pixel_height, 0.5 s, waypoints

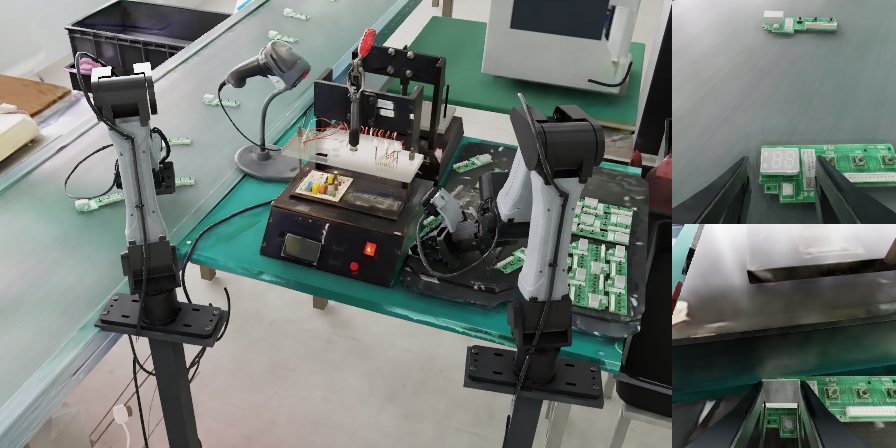R 161 857 1137, -76 51 41, 48 0 88, 24. L -389 862 1377, -12 54 83, 99 -1 15, 43. Camera 883, 0 58 82, 100 0 0

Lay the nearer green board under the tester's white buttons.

R431228070498515499489 L170141135511528491501
